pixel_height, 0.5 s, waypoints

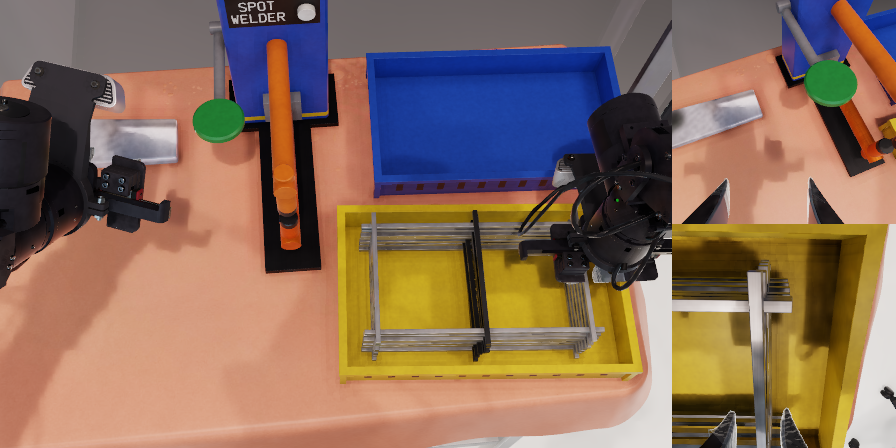R 264 789 299, -1 100 -1, 100 1 2, 22. L -197 630 343, 20 70 68, 96 -1 -27, 40. Camera 868, 0 91 41, 100 -1 0

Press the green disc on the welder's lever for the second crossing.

R590273094500500499501 L109167237500500500501
